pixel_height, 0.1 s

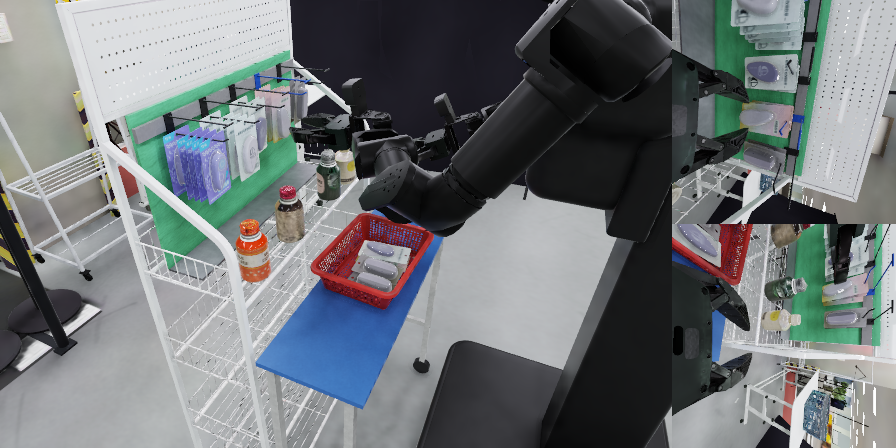R 172 539 1210, -86 41 31, 32 -5 95, 56. L -99 402 1089, -82 9 56, 54 -14 83, 50. Camera 618, 0 54 84, 100 0 0

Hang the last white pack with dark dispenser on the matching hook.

R394159075499491491499 L307129215499500499501
